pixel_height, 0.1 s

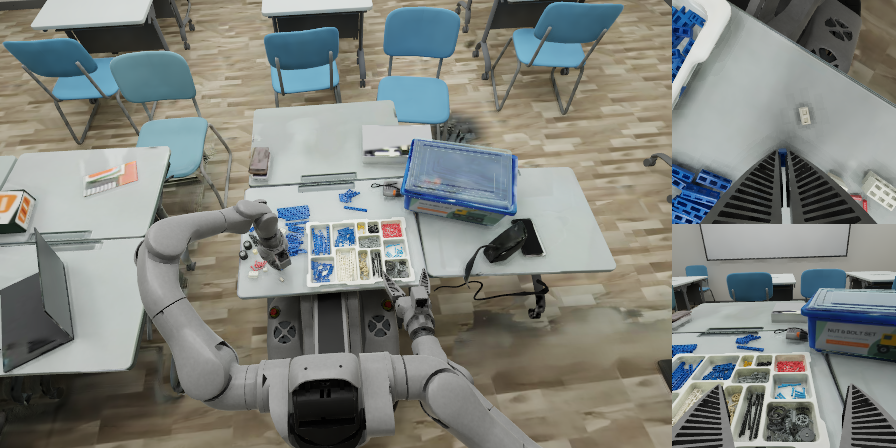R 188 1112 502, -7 37 93, 100 3 7, 119. L -241 1255 599, 0 100 -1, -82 0 -57, 5. Camera 1271, -2 85 53, 100 3 0

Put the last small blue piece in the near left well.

L280265023500500500498
